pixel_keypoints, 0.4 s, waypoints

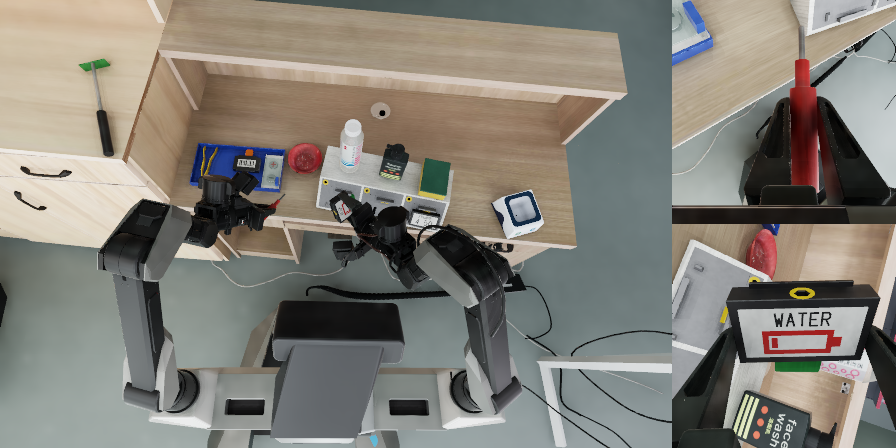R 25 -38 908, -60 -53 60, -24 -60 -77, 76. L -168 -38 963, 61 -19 77, 75 44 -49, 16. Camera 1018, 1 -33 -94

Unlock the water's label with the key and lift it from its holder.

R551501473512466441510447467 L383473529420457539413453528
